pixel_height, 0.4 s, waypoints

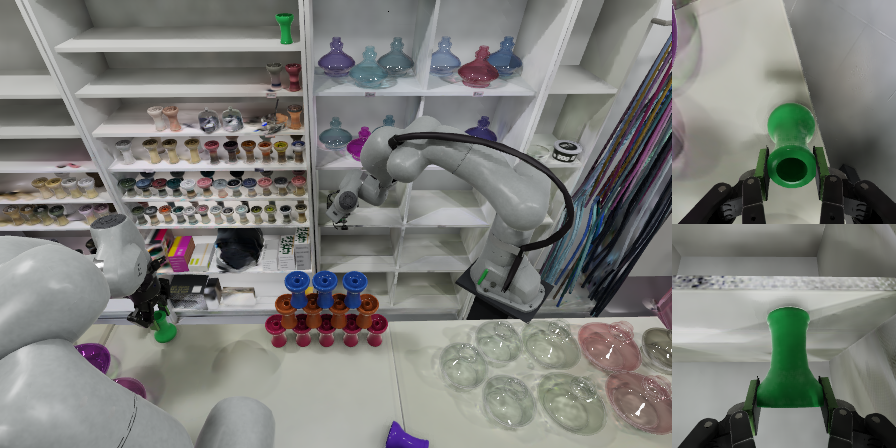R 24 1061 1381, -6 66 75, -100 0 -8, 54. L -475 849 609, 0 100 0, 25 0 97, 43. Camera 1136, 0 65 76, 100 0 0

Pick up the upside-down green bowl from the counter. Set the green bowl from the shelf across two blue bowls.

R341205083500499500460 L155309333496504488460
